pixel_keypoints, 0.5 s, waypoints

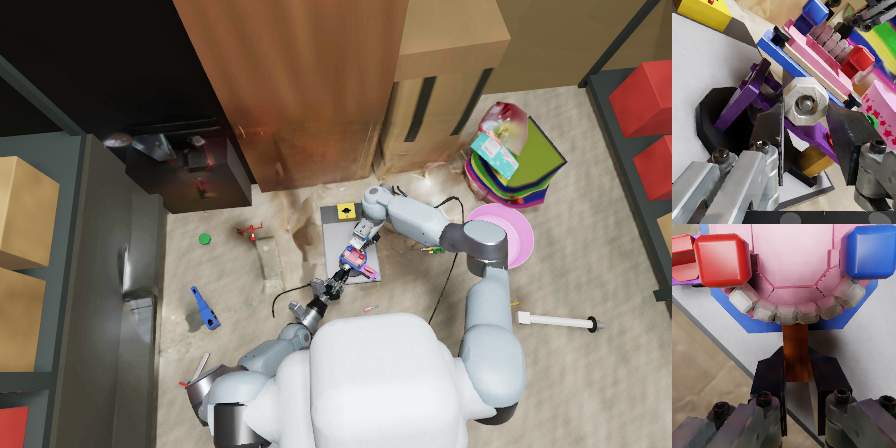R 97 76 1462, -9 46 88, -82 -54 20, 13. L 35 162 1425, 57 -70 42, 66 10 -74, 26. Camera 1493, -1 -34 -94

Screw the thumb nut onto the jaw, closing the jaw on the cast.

R531510500529534500524530499 L490607500513569506506564494
